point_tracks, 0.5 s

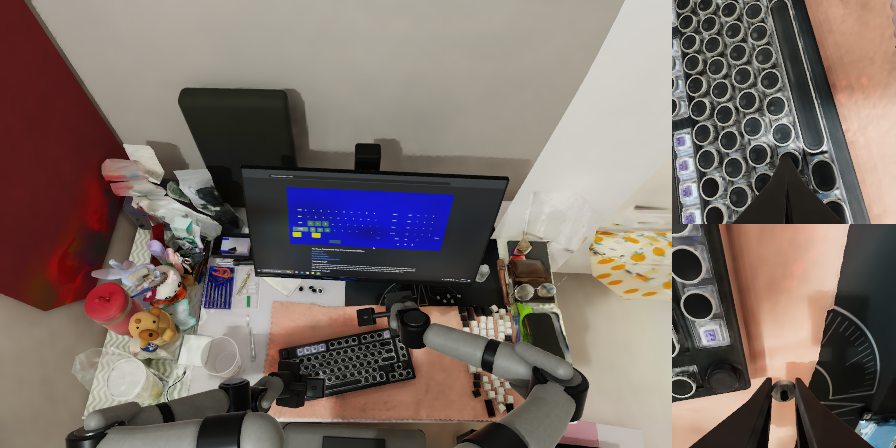R 161 242 1215, 0 28 96, -12 -95 28, 15. L -61 393 1150, 60 21 77, -4 97 -23, 0. Camera 1241, -2 -49 -87
0: (403.4, 311.5, 1.099)
1: (398.2, 322.5, 1.210)
2: (396.1, 309.2, 1.220)
10: (277.9, 384.7, 1.057)
11: (311.3, 386.0, 1.147)
12: (311.7, 377.6, 1.152)

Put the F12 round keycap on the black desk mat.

0: (426.0, 319.5, 1.138)
1: (418.5, 309.6, 1.259)
2: (418.8, 299.8, 1.255)
10: (277.8, 385.6, 1.058)
11: (310.9, 387.4, 1.149)
12: (311.4, 379.0, 1.154)
